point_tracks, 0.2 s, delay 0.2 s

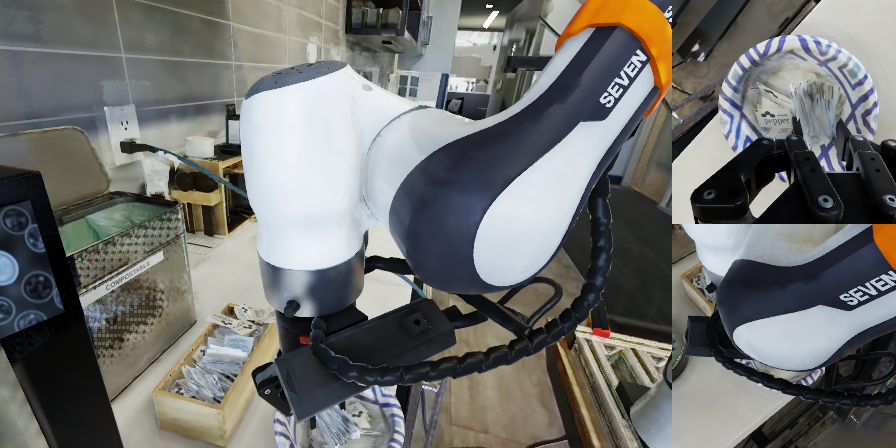R -13 206 390, 4 89 46, -88 25 -40, 32. Camera 404, 6 -91 -40
0: (317.8, 327.8, 0.334)
1: (344.9, 397.6, 0.400)
2: (303.3, 418.9, 0.380)

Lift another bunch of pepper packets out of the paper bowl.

0: (283.8, 247.3, 0.337)
1: (298.5, 335.5, 0.397)
2: (284.1, 344.9, 0.384)
